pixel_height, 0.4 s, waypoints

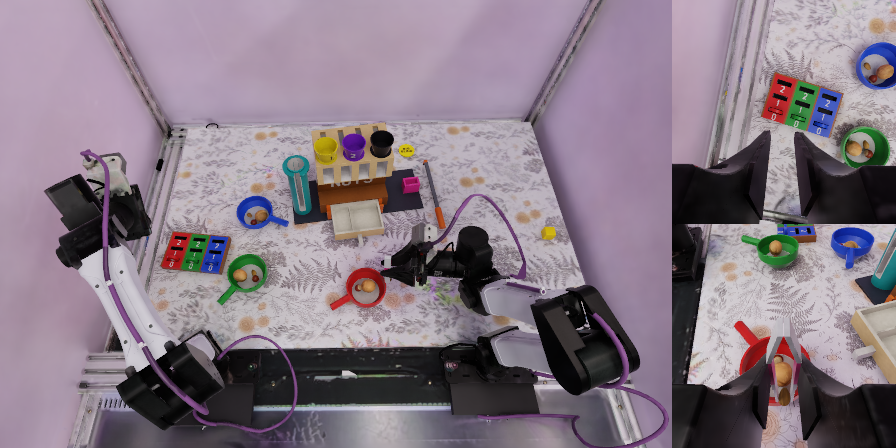R 96 836 376, -98 11 14, 15 2 99, 23. L -420 706 428, -15 65 75, 98 0 19, 21. Camera 967, -2 86 50, 100 2 0

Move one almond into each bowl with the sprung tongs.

R387272127503495500489 L139220261500500500501
